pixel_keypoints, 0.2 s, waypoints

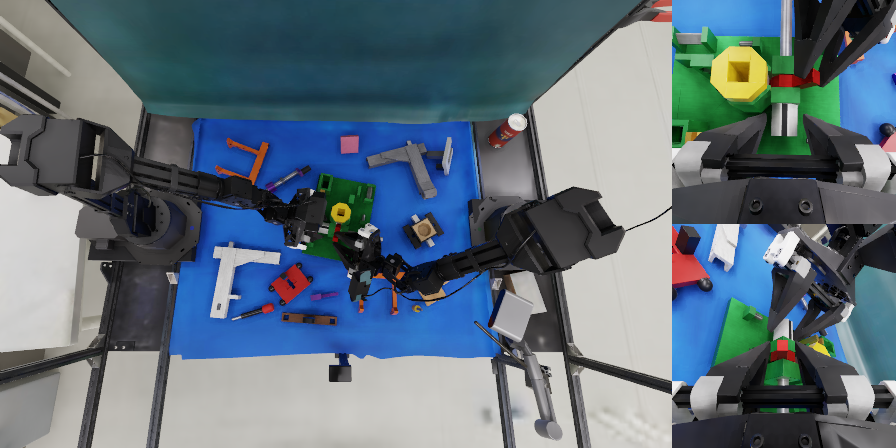R 5 41 735, -80 -43 42, 16 -82 -55, 27. L -37 9 762, 62 28 73, -19 96 -21, 41. Camera 801, 2 -21 -98

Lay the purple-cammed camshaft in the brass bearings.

R541557500501536503503510497 L447481481479521482485484484
